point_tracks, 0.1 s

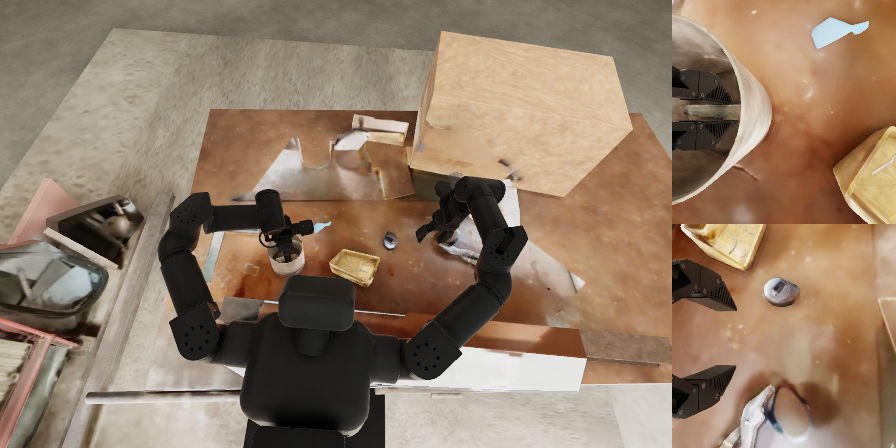R 349 61 1327, -18 50 85, 98 4 19, 73. L -188 131 1377, -3 50 86, 23 84 -48, 20. Camera 1297, 2 -51 -86
0: (442.7, 224.1, 1.225)
1: (417.2, 239.7, 1.318)
2: (440.1, 240.5, 1.335)
10: (284.8, 243.6, 1.273)
11: (288.6, 262.2, 1.367)
12: (286.9, 253.1, 1.386)

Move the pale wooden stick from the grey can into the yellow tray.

0: (442.7, 224.1, 1.225)
1: (417.1, 239.7, 1.318)
2: (440.4, 240.4, 1.336)
10: (284.2, 241.4, 1.260)
11: (287.7, 257.9, 1.359)
12: (286.8, 253.3, 1.368)
